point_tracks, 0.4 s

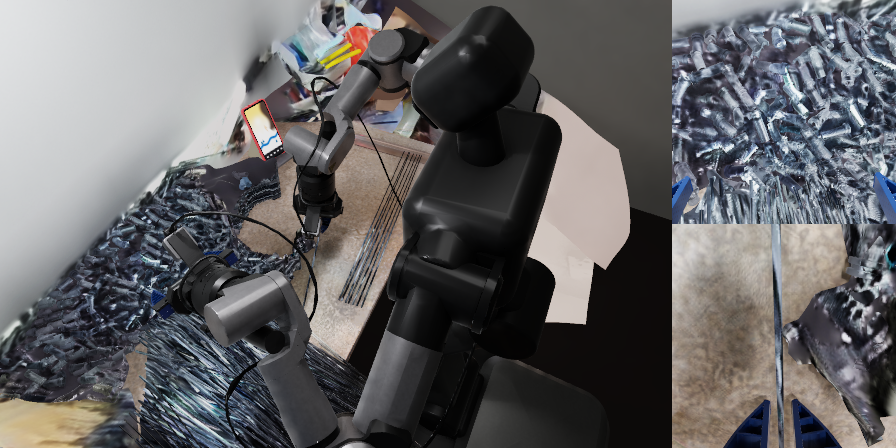R -44 10 1271, 0 61 79, -99 -12 10, 12. L -291 99 913, -62 -8 78, 66 -58 47, 102. Camera 1031, 0 -61 -79
0: (317.8, 197.7, 1.176)
1: (325.5, 228.4, 1.269)
2: (313.3, 226.9, 1.273)
10: (208.2, 288.0, 0.820)
11: (207.1, 256.5, 0.942)
12: (154.4, 297.7, 0.884)

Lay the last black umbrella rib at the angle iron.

0: (318.2, 200.7, 1.186)
1: (325.3, 230.9, 1.279)
2: (314.3, 229.5, 1.282)
